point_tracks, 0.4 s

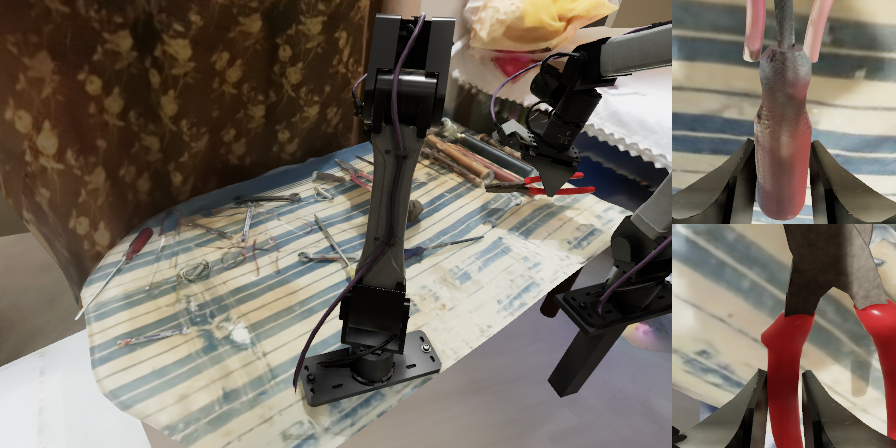R 435 -75 801, -18 76 63, 26 -58 77, 17. L 125 -113 844, -19 61 77, 76 -40 52, 27. Camera 523, 0 -78 -63
0: (582.0, 134.6, 0.726)
1: (549.9, 192.1, 0.787)
2: (547.0, 182.9, 0.816)
10: (413.4, 126.8, 0.752)
11: (401.4, 167.9, 0.856)
12: (386.7, 175.1, 0.832)

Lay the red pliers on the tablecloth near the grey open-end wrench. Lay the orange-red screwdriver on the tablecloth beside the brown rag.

0: (610.7, 146.1, 0.698)
1: (571.3, 203.3, 0.757)
2: (565.5, 197.6, 0.773)
10: (430.2, 124.9, 0.767)
11: (414.6, 165.9, 0.867)
12: (407.4, 168.2, 0.859)
